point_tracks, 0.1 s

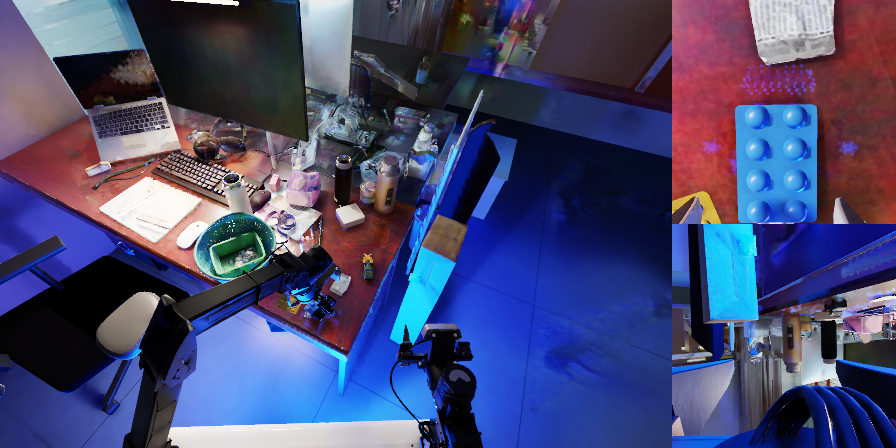R 217 257 769, -4 -56 83, -100 -1 -5, 88. L -61 210 864, 15 47 87, 76 51 -41, 61. Camera 839, 1 -65 -76
0: (440.8, 377.2, 0.670)
1: (447.0, 329.5, 0.772)
2: (403.4, 330.0, 0.766)
10: (303.2, 288.0, 0.760)
11: (324.9, 310.1, 0.848)
12: (303.1, 292.0, 0.881)

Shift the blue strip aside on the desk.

0: (440.8, 377.2, 0.670)
1: (447.0, 329.5, 0.772)
2: (403.3, 330.0, 0.766)
10: (303.3, 288.4, 0.762)
11: (325.3, 310.8, 0.849)
12: (303.5, 292.8, 0.883)
